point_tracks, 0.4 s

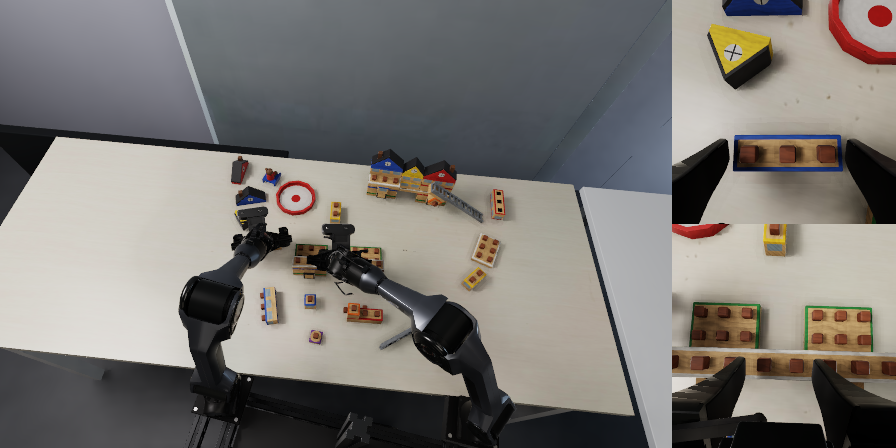R 7 96 1063, -1 3 100, 100 8 1, 59. L -211 48 1139, -12 2 99, 98 -14 12, 97. Camera 1056, 3 -51 -86
0: (339.5, 262.7, 0.943)
1: (323.9, 258.5, 1.063)
2: (353.1, 260.8, 1.063)
10: (260.1, 241.5, 1.020)
11: (283.3, 237.5, 1.147)
12: (242.6, 243.6, 1.132)

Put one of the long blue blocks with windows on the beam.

0: (339.2, 262.2, 0.929)
1: (323.8, 258.4, 1.049)
2: (353.5, 260.0, 1.049)
10: (260.1, 241.6, 1.021)
11: (283.3, 237.5, 1.147)
12: (242.7, 243.7, 1.133)
